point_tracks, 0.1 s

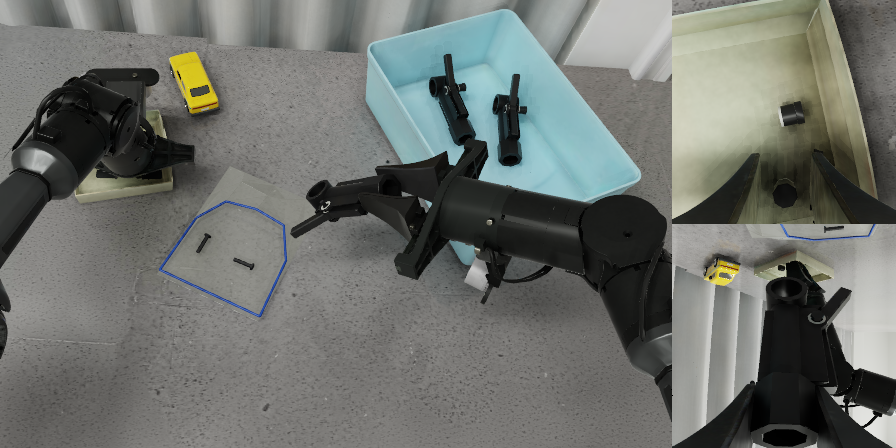R 47 -31 612, -82 -23 52, -50 73 -46, 30. L -253 -75 822, -12 14 98, 99 0 12, 24. Camera 714, 11 -50 -86
0: (506.8, 221.1, 0.550)
1: (397.7, 173.6, 0.624)
2: (373.3, 210.7, 0.601)
10: (118.0, 139.4, 0.705)
11: (155.8, 165.3, 0.825)
12: (120.2, 164.9, 0.820)

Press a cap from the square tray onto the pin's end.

0: (506.8, 221.1, 0.550)
1: (390.6, 184.4, 0.617)
2: (380.8, 199.3, 0.608)
10: (117.6, 145.4, 0.707)
11: (153.4, 173.6, 0.827)
12: (117.9, 173.1, 0.821)
